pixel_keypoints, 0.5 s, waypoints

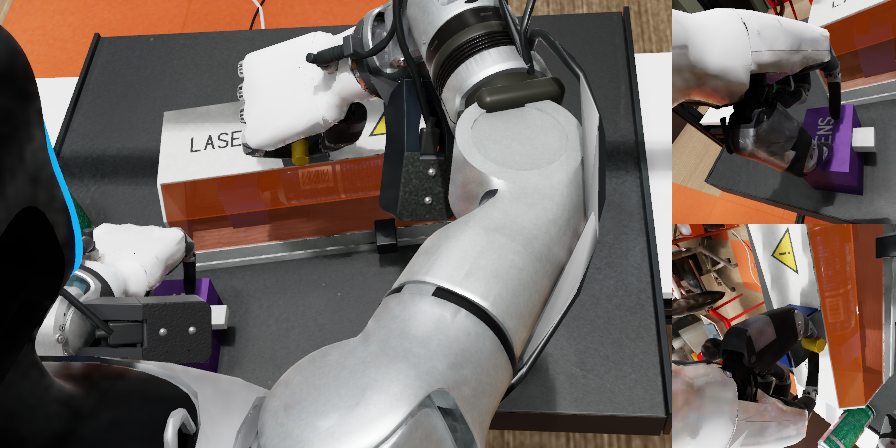R -31 -63 786, 5 28 96, -99 10 2, 15, tips 10 88 181, 0 119 180, -11 83 117, -28 85 117, -46 87 119. L -135 77 805, 25 52 82, -14 86 -50, 28, tips 6 -81 184, -4 -126 180, -16 -83 118, -33 -83 117, -51 -87 118. Camera 740, -16 -56 -81

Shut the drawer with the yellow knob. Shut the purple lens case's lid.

R451306502476389502454392501t500500500m500500500 L296531503348672499362591503t500498499i500501500r500500500l500500500
